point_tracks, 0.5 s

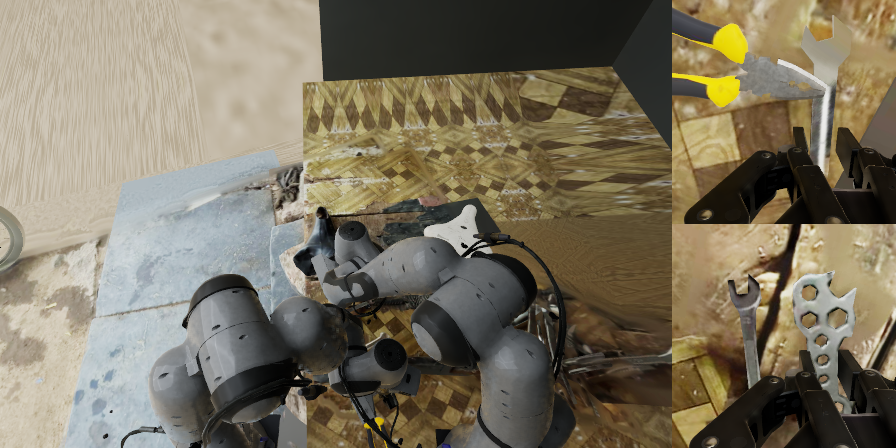R 42 206 1280, 0 55 83, -35 -78 52, 26. L 123 468 1128, 2 56 83, -44 -74 51, 32. Camera 1214, -2 -55 -83
0: (349.8, 271.0, 1.180)
1: (351.6, 294.2, 1.268)
2: (346.3, 281.8, 1.292)
10: (382.3, 379.1, 1.029)
11: (374.8, 380.5, 1.142)
12: (383.8, 397.8, 1.115)

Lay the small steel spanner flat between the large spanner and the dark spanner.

0: (348.6, 271.6, 1.199)
1: (352.0, 296.5, 1.283)
2: (345.0, 280.3, 1.315)
10: (382.5, 379.1, 1.028)
11: (377.6, 385.7, 1.133)
12: (381.2, 392.4, 1.123)
